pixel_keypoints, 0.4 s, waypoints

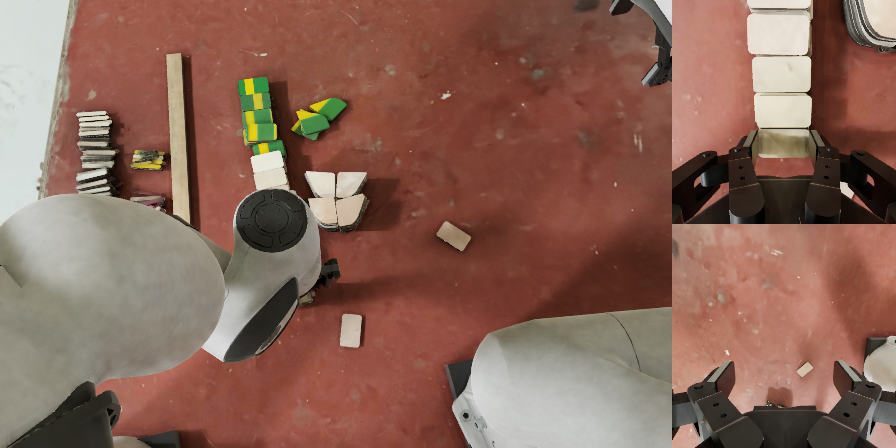R 324 -195 703, 1 33 94, 23 92 -32, 85. L -62 97 942, 0 31 95, 97 -21 7, 44. Camera 966, 0 -31 -95

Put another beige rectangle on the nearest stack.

R852127500780172500817292500 L453571500493589502423612499
